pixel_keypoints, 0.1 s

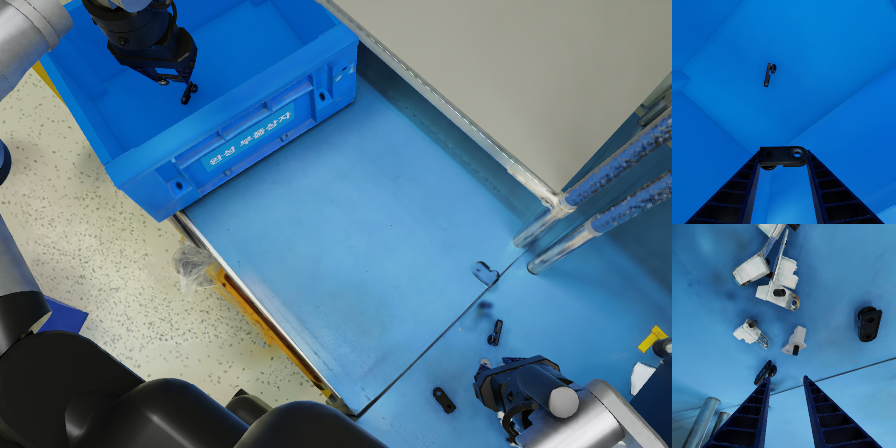R 257 229 922, -2 5 100, -96 28 -3, 35. L -262 -233 911, 2 18 98, 100 8 -4, 45. Camera 1012, 0 -26 -97

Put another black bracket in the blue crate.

R687748500677705500641715500 L306246538339297535327294533
